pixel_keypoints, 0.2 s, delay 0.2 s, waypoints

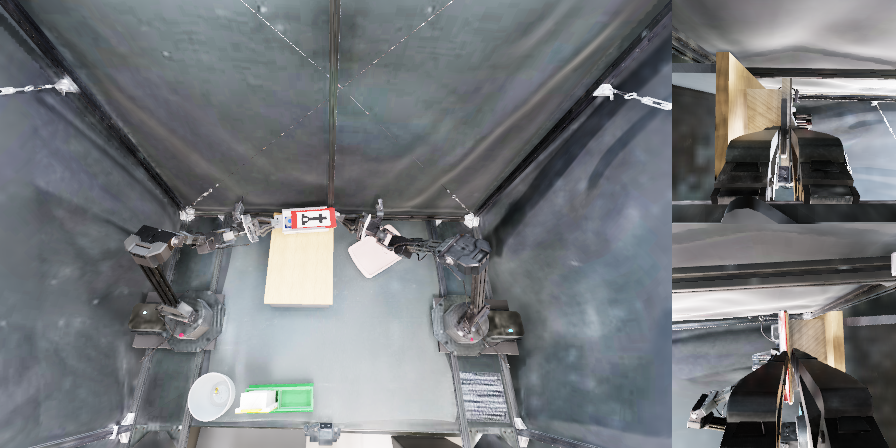R 12 -21 1122, -88 -42 21, -2 48 88, 0. L -216 -3 1103, 95 -27 19, 5 -46 -89, 5. Camera 1135, 3 -44 -90

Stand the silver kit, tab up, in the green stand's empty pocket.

R526512495497491495497495495 L408511501441497504442500496
